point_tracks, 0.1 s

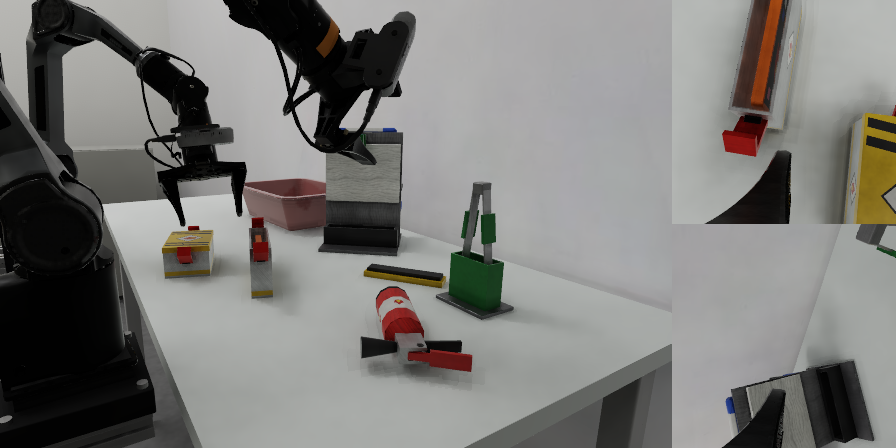R 53 -128 557, 56 40 73, -35 91 -23, 94. L -208 -21 742, 25 93 -27, -93 16 -32, 86. Camera 243, 0 -97 -22
0: (322.5, 57.2, 0.470)
1: (392.8, 83.5, 0.570)
2: (362.7, 161.5, 0.545)
10: (198.5, 147.9, 0.774)
11: (177.1, 216.5, 0.725)
12: (242.5, 206.9, 0.758)

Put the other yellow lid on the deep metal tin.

0: (334.5, 54.5, 0.461)
1: (399.8, 85.0, 0.565)
2: (368.9, 162.6, 0.536)
10: (230.2, 146.1, 0.770)
11: (234.0, 209.5, 0.704)
12: (289.2, 193.8, 0.767)
